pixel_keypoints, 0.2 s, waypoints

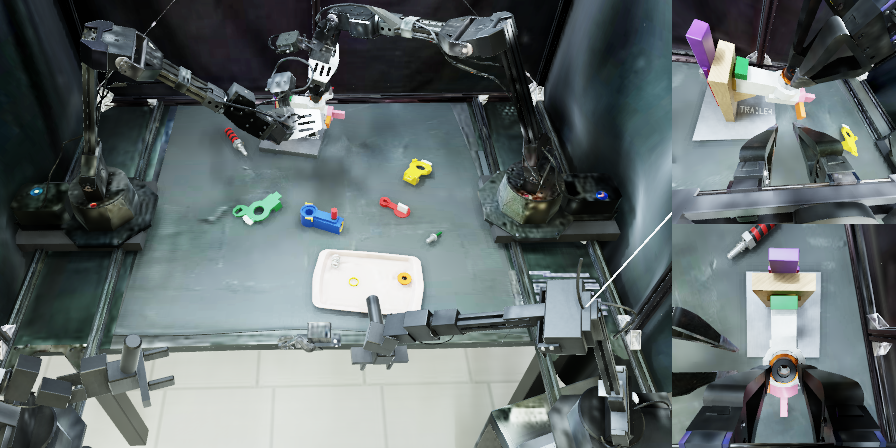R -45 -312 1399, -26 59 77, 17 -75 64, 23. L -65 -230 1388, 40 -18 90, 91 -7 -41, 22. Camera 1017, 0 -65 -76

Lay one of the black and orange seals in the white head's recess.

R494248504480312509482305498 L449356500483352499464357501
